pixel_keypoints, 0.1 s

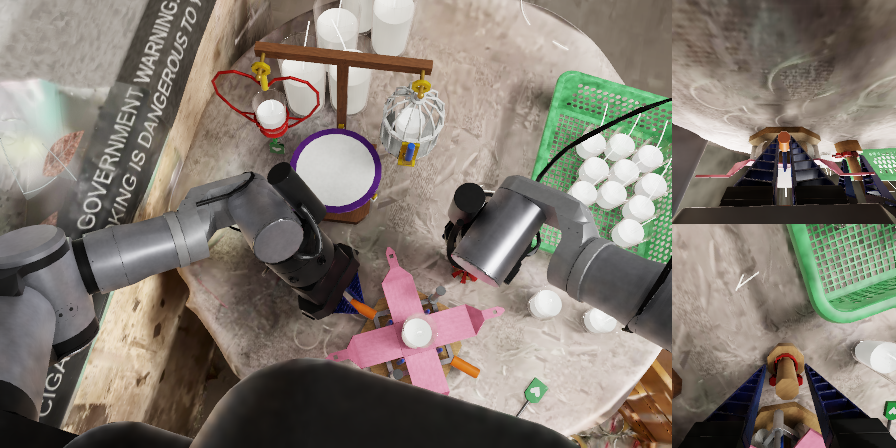R 233 56 897, 16 12 98, 78 59 -20, 57. L 33 134 881, 43 51 74, 50 -82 27, 16. Camera 914, 0 -32 -95

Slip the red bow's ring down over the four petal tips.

R644545507619533506655571507 L488573500523612498517630502
